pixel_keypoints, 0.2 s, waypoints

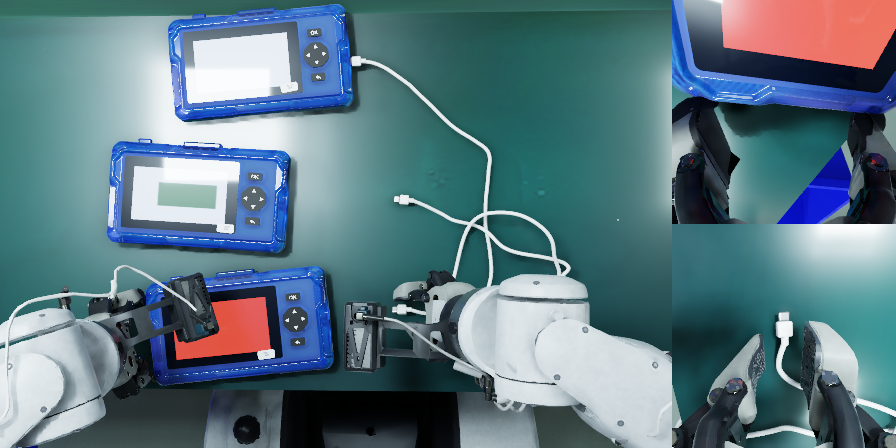R 88 101 849, -36 2 93, 1 -100 2, 26. L -238 136 868, 5 3 100, 32 94 -4, 81. Camera 874, -4 -2 -100

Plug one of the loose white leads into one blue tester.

R631646500576642500576617500 L264694500313729500289614500
